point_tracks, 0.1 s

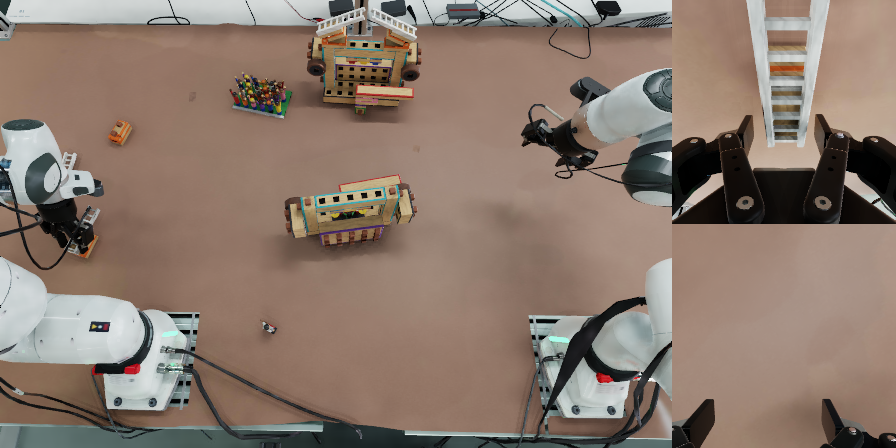R 479 -166 945, -4 7 100, 85 52 -1, 88. L -675 58 1038, -14 73 66, 96 28 -10, 56. Camera 1044, -1 -33 -95
0: (572.3, 138.7, 0.825)
1: (520.7, 141.1, 0.945)
2: (560.2, 165.3, 0.944)
10: (59.1, 211.5, 0.958)
11: (86.8, 250.9, 1.034)
12: (60.7, 242.6, 1.042)

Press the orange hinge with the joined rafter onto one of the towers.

10: (59.0, 211.6, 0.958)
11: (79.9, 248.7, 1.036)
12: (67.5, 244.8, 1.039)
